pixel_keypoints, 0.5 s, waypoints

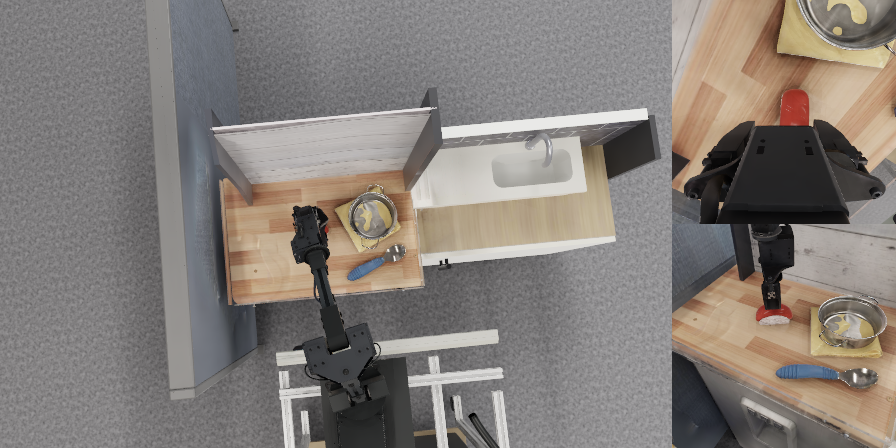R -51 11 1248, 0 9 100, 61 79 -7, 49. Camera 1293, 0 -11 -99

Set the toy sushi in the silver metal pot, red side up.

R475509514466494512488537512
